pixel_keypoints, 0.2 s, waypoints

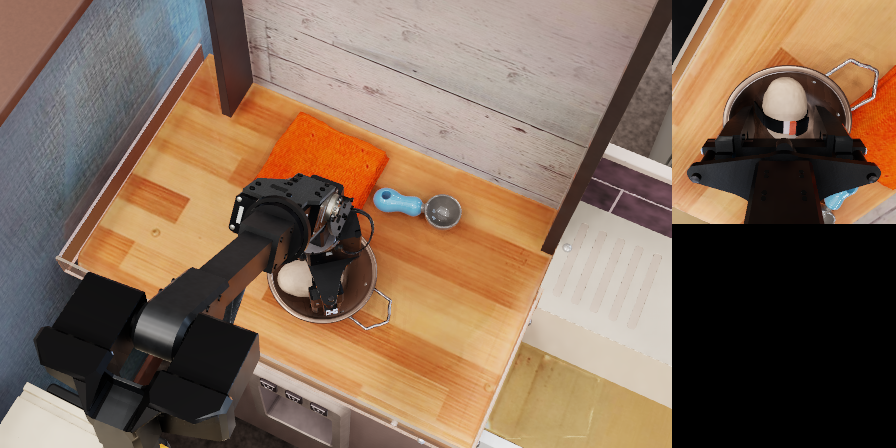R -16 45 897, 0 41 91, -22 -89 40, 51. Camera 861, 0 -42 -91

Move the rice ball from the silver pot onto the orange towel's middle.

R479496504485601513478555495
